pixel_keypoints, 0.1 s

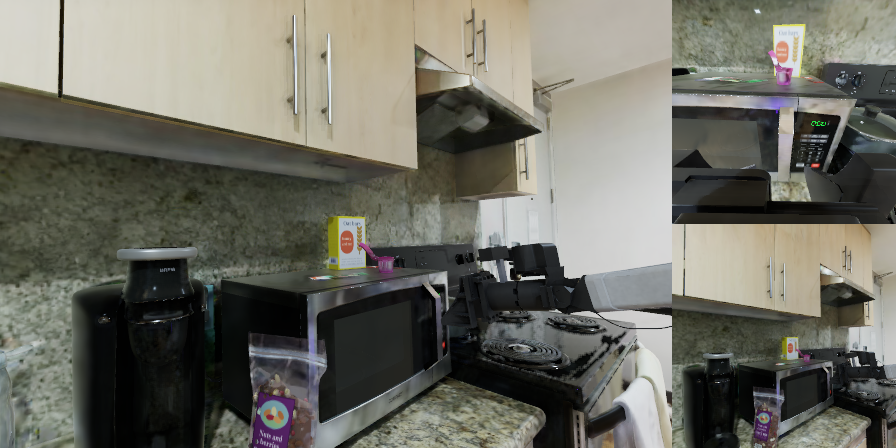R 260 207 711, -69 19 70, 71 1 70, 73. Camera 378, -2 -100 5

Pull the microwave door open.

R675659505608668500626654502
